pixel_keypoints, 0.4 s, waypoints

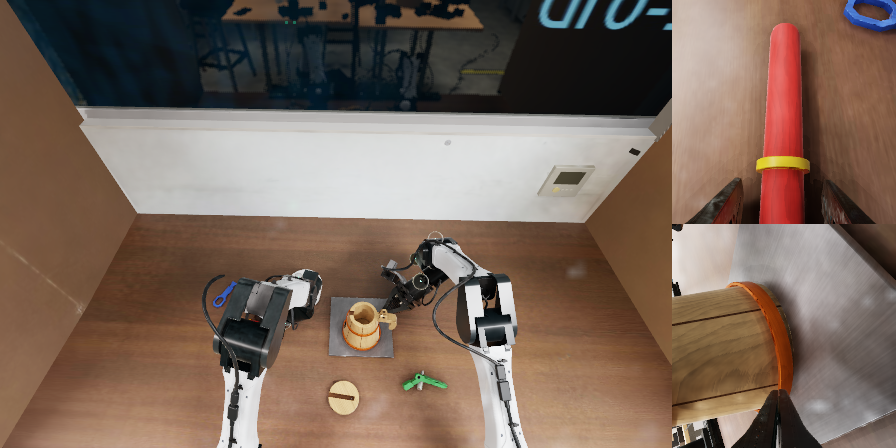R 137 239 922, -76 63 17, 45 32 83, 0. L -219 275 924, -75 37 55, 11 -75 66, 37. Camera 889, 1 -66 -75

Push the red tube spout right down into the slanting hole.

R584591500 L450630487422640477420651503
